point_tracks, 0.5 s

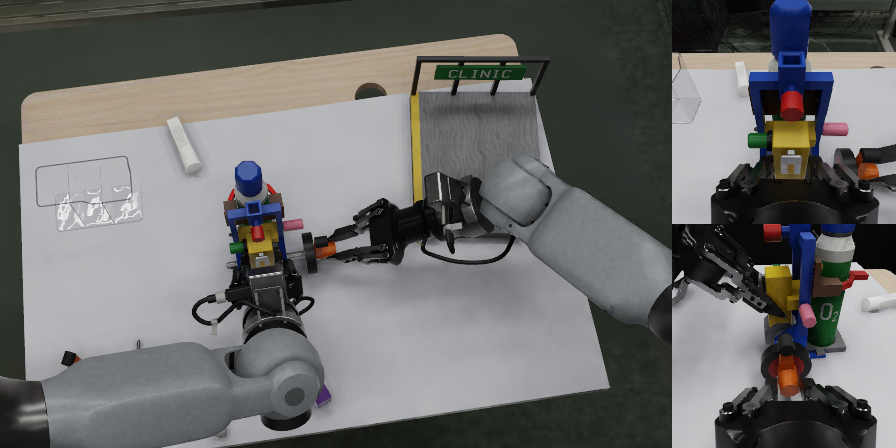R -13 38 1311, -83 26 49, -9 -93 35, 22. L -103 41 1266, -14 -42 90, 99 -15 8, 33. Camera 1270, 0 -35 -94
0: (400.0, 228.4, 1.253)
1: (328.5, 264.4, 1.304)
2: (325.9, 236.6, 1.319)
10: (267.4, 296.3, 1.158)
11: (280.2, 250.6, 1.268)
12: (242.0, 256.4, 1.263)

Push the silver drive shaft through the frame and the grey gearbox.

0: (387.9, 228.7, 1.251)
1: (316.1, 256.3, 1.307)
2: (315.1, 243.1, 1.314)
10: (272.4, 299.3, 1.156)
11: (274.6, 255.3, 1.265)
12: (260.1, 257.4, 1.263)
